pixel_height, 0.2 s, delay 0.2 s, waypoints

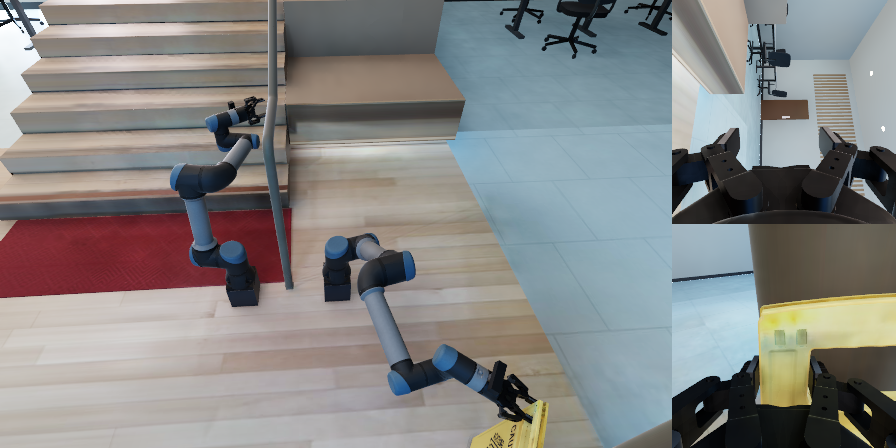R 569 1128 355, 85 21 -48, -50 6 -87, 39. L -377 907 1755, 80 0 60, 0 -100 -1, 72. Camera 1700, 0 71 70, 100 0 0

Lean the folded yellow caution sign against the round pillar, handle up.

R531411563500499500462 L263107793500502500499
